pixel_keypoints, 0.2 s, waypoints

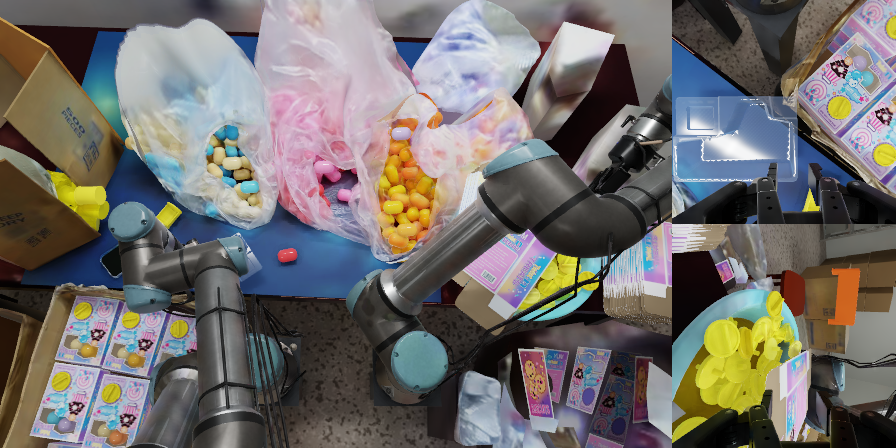R 562 -41 1060, -59 79 18, -24 5 -97, 46. L -367 109 1131, 0 37 93, -82 53 -21, 34. Camera 1209, 0 -38 -93

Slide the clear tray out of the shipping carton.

R785408500744472503753473497 L332544504337579502360557504
